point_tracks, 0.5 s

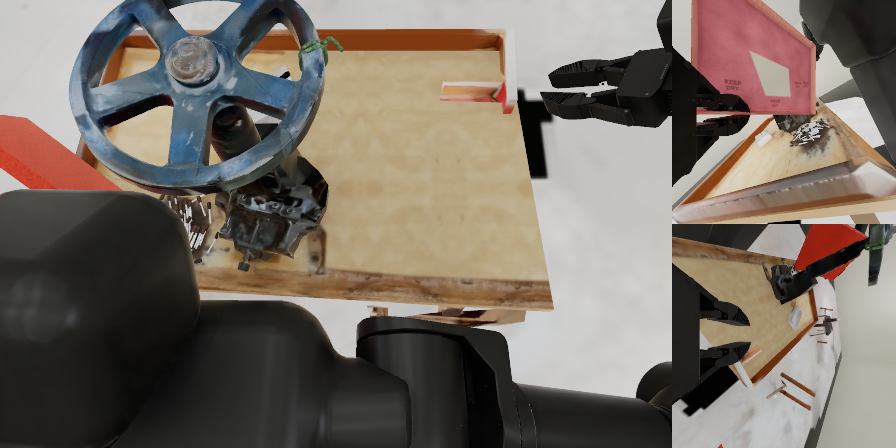R 302 -185 738, -67 -16 72, 49 -83 27, 28. L -429 -107 816, 98 -8 17, -18 -18 97, 3. Camera 854, -7 -35 -93
0: (650.0, 87.8, 0.651)
1: (548.1, 103.4, 0.731)
2: (561.3, 76.9, 0.744)
10: (-31.1, 158.8, 0.796)
11: (57.7, 154.0, 0.828)
12: (52.7, 154.7, 0.805)

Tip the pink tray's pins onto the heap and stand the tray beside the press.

0: (650.0, 87.9, 0.651)
1: (548.0, 103.7, 0.731)
2: (561.4, 76.7, 0.745)
10: (-14.8, 198.3, 0.793)
11: (74.4, 193.7, 0.831)
12: (71.2, 192.2, 0.812)
